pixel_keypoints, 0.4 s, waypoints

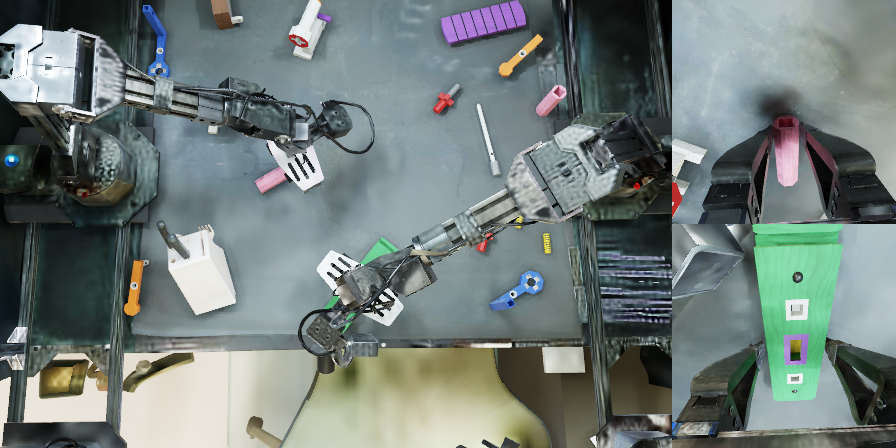R 47 112 1016, 4 13 99, -78 -62 11, 62. L -83 -108 1058, 2 19 98, 51 84 -17, 24. Camera 1039, -1 -18 -98

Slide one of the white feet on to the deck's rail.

R526588474545615477507568478 L450385500463433499449398501
